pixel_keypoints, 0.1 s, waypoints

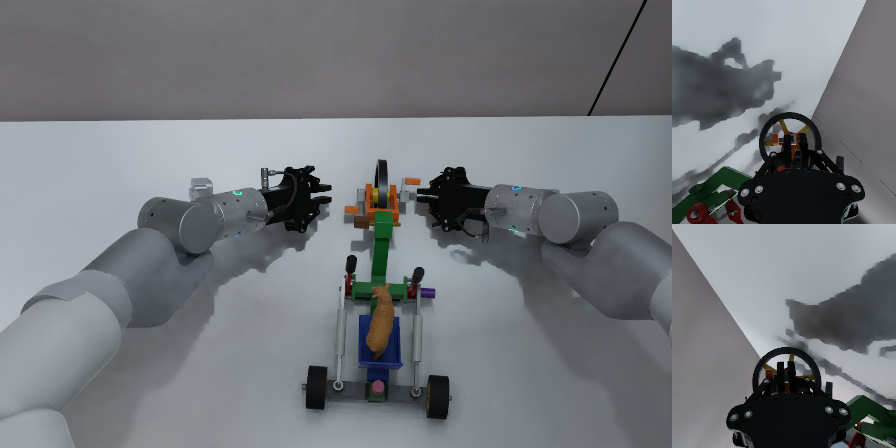R 131 -41 1132, -61 -13 78, -2 99 15, 4. L -21 -43 1116, 64 -17 75, -1 -98 -21, 9. Camera 1052, 0 -44 -90

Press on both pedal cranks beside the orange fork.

R647474500584449500585469500 L434469515494442513492465513
